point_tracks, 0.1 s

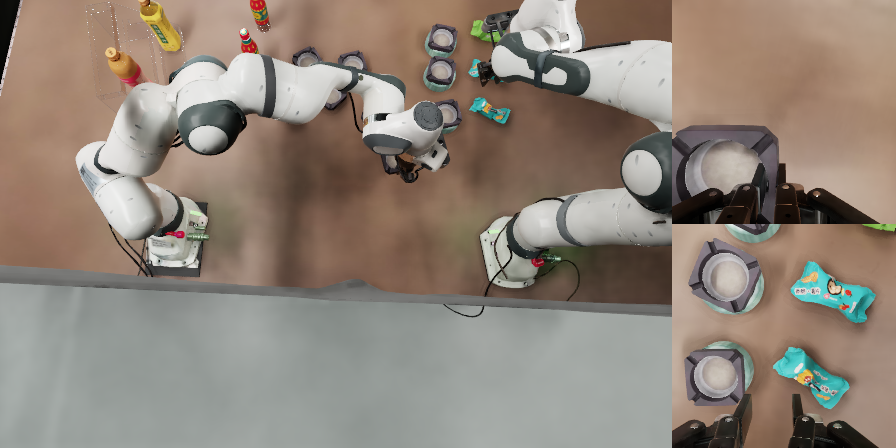R 449 -417 1119, 0 18 98, 98 -19 3, 36. L 195 -166 1176, -2 20 98, 23 96 -19, 12. Camera 1210, 0 -18 -98
0: (509.1, 55.2, 1.001)
1: (481.6, 82.0, 1.119)
2: (500.1, 78.6, 1.120)
10: (407.9, 154.7, 1.058)
11: (401.3, 174.4, 1.173)
12: (398.6, 164.7, 1.179)

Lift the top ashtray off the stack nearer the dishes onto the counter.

0: (509.0, 55.1, 1.001)
1: (481.6, 81.9, 1.119)
2: (500.0, 78.6, 1.120)
10: (411.2, 159.1, 1.099)
11: (404.8, 175.3, 1.216)
12: (403.0, 169.4, 1.219)
